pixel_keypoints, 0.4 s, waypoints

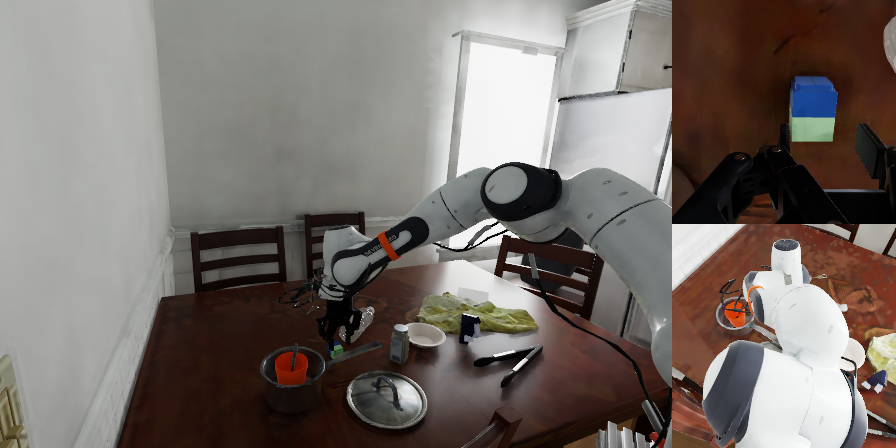R 11 348 985, 1 97 22, 89 -11 45, 52. Camera 601, 3 -97 -22

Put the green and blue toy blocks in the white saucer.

R501630511491689512509681508
